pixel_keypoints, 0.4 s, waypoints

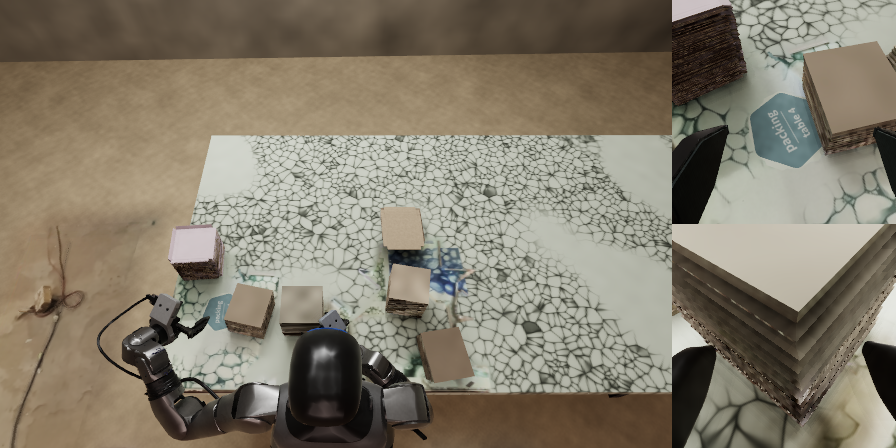R -55 268 1082, -64 -31 70, 74 -49 46, 82. L -352 215 994, 40 -29 87, 88 37 -29, 82. Camera 1107, 0 -53 -85

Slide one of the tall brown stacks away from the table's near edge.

R504646536462632534490600533
